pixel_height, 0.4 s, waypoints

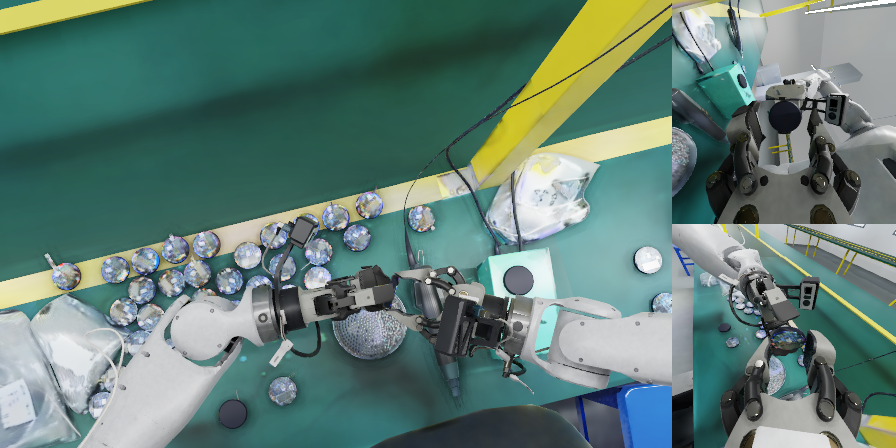R 80 950 88, -95 18 27, 24 -18 96, 45. L 66 949 92, 98 -8 20, -5 -98 -18, 62. Camera 1176, 0 98 19, 100 0 0

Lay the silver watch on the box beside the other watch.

R396293225500500500484 L389291227500500500468
